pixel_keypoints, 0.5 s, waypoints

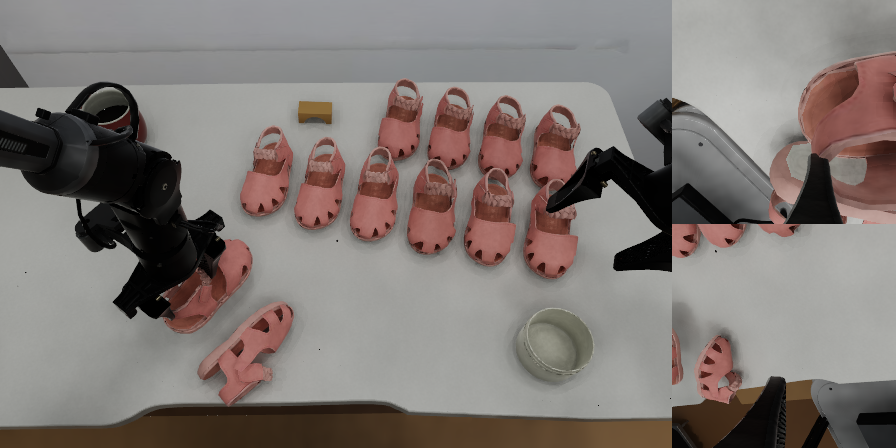R 273 7 563, -47 37 80, 78 61 18, 96. L -182 79 642, -2 54 84, 59 -67 44, 63. Camera 712, 0 -52 -86

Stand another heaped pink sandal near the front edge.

R863436500715458499792560501 L321506475362565466337605493
